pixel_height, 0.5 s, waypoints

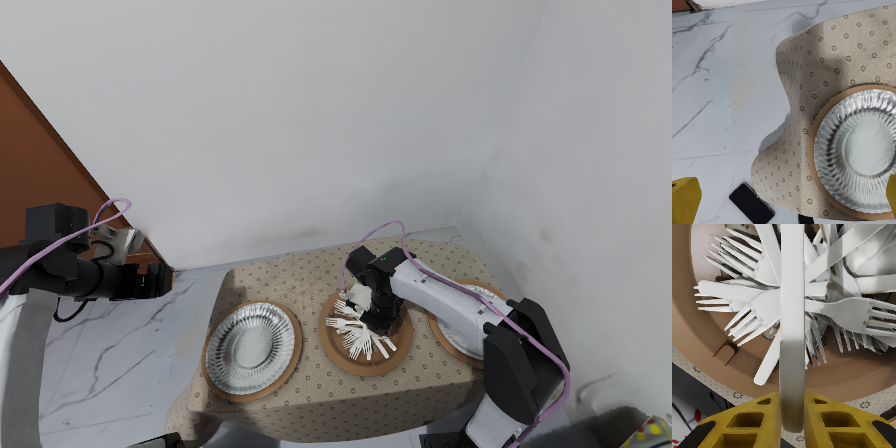R 99 693 304, 2 100 -3, 56 1 83, 10. L -403 492 305, -4 88 46, 100 1 8, 94. Camera 795, -1 73 69, 100 2 0

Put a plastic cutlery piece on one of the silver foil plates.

R306339094498562529496 L139284303
